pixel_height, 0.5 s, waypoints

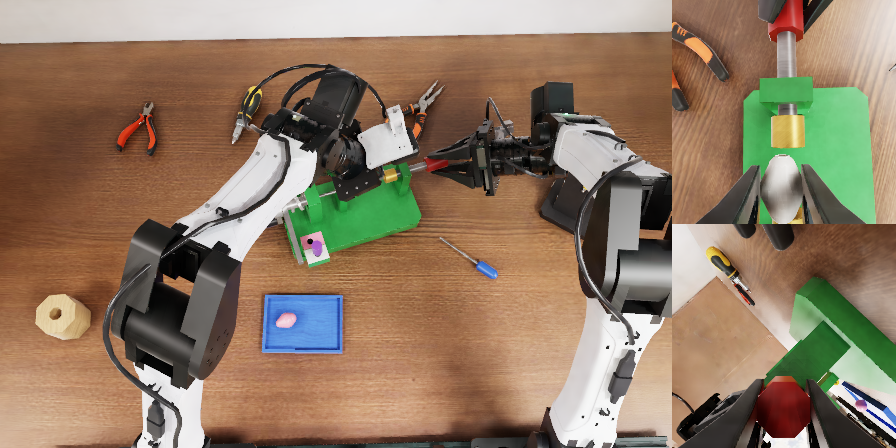R 159 801 414, -90 42 13, 23 70 -68, 22. L 55 774 385, 49 85 22, 30 8 -95, 21. Camera 883, 0 93 36, 100 1 0

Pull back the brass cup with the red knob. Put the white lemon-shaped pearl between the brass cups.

R454155076503505494486 L374172107503500501486
